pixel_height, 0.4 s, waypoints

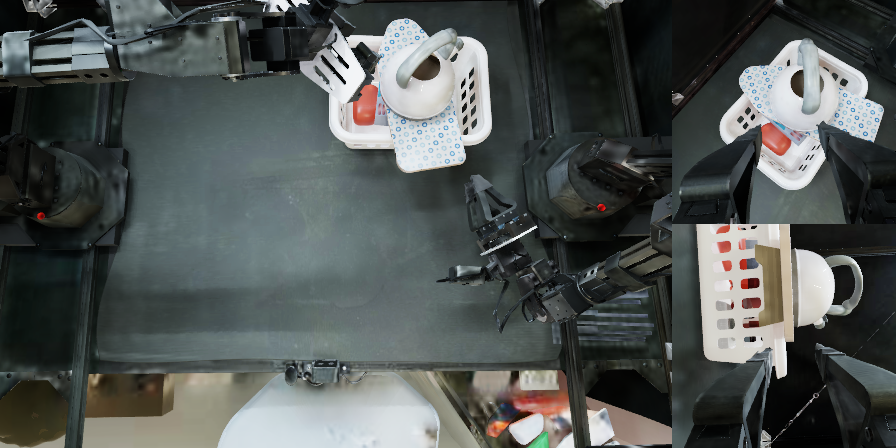R 222 685 208, -49 1 87, 0 -100 1, 31. L 30 506 342, 59 65 48, 62 0 -78, 45. Camera 806, 0 98 20, 100 0 0

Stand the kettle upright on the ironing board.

R474185121500500500501 L362051293500501501501
